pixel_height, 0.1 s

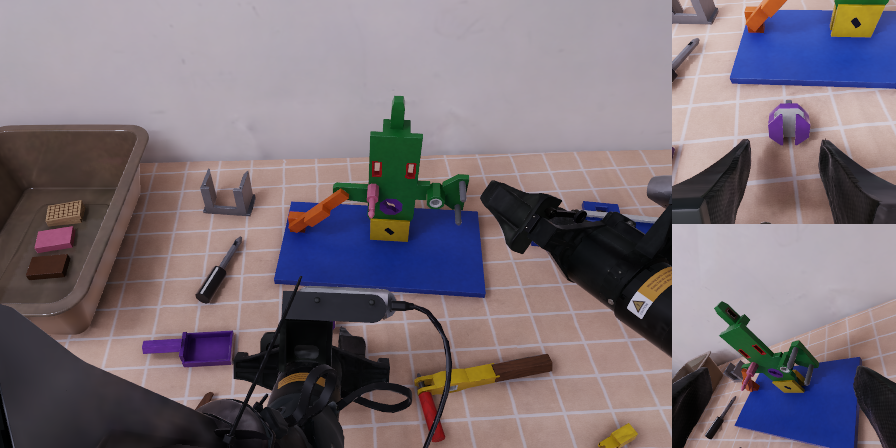R 177 388 378, -46 19 87, 75 61 26, 99. L -34 514 316, 3 59 81, 100 2 -5, 49. Camera 543, -2 73 68, 100 3 0

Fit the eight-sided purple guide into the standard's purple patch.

R531209155500500500501 L321333026500500497499
